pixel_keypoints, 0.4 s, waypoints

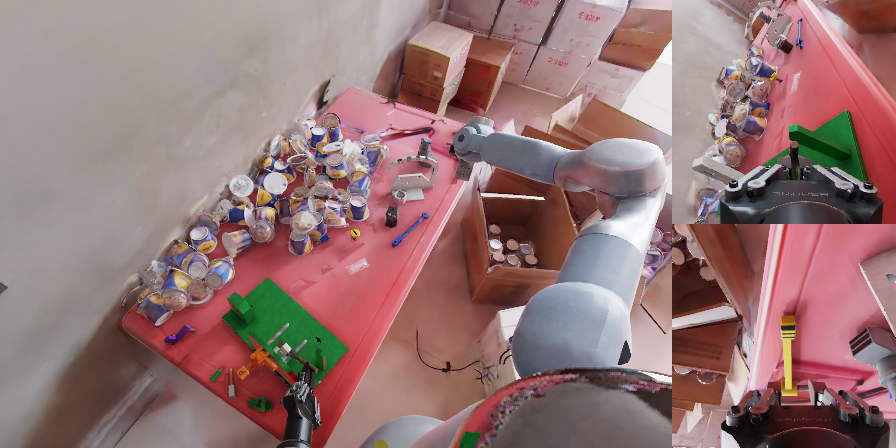R 401 -216 1211, 21 -7 97, -94 -28 19, 29. L -57 292 777, 5 -47 88, 44 80 40, 9. Camera 906, 0 -60 -80

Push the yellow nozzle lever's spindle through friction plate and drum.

R629389548636396541618390544 L464795500475719498470709502
